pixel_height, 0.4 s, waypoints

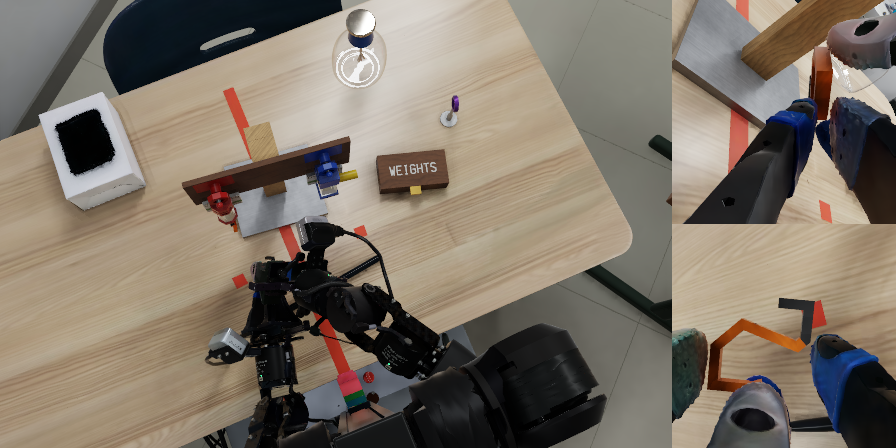R -99 989 171, -64 66 38, 75 64 15, 39. L -101 995 149, -14 6 99, 64 -76 14, 6. Camera 1105, 0 97 23, 100 0 0

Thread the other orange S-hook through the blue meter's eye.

R268268115500500500488 L265282110499500501494
